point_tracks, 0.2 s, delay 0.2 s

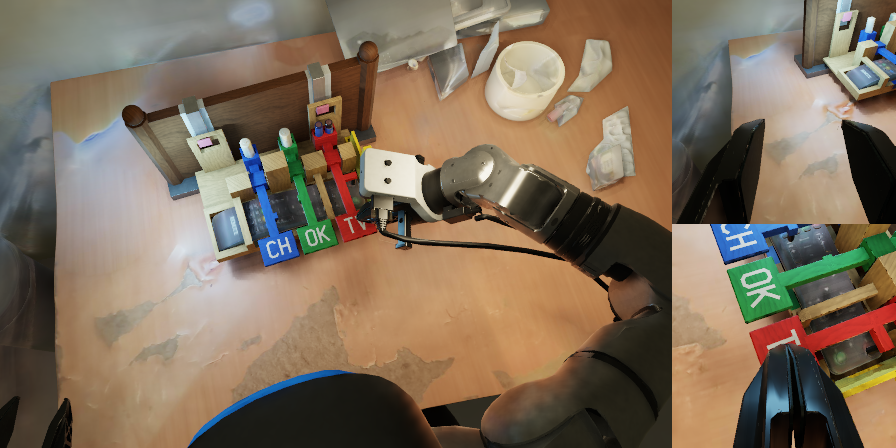R 35 -10 622, -70 23 67, 4 -93 36, 0. L -279 175 472, 3 -79 61, 100 4 1, 43. Camera 687, 0 -34 -94
0: (447.5, 189.0, 0.541)
1: (364.5, 223.3, 0.618)
2: (364.8, 208.3, 0.625)
10: (-21.1, 564.6, 0.398)
11: (71.8, 411.5, 0.472)
12: (3.8, 409.1, 0.471)

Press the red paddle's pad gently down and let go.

0: (447.6, 189.1, 0.541)
1: (364.5, 223.4, 0.618)
2: (364.8, 208.4, 0.625)
10: (-25.5, 577.1, 0.400)
11: (68.1, 423.4, 0.477)
12: (0.9, 422.6, 0.477)
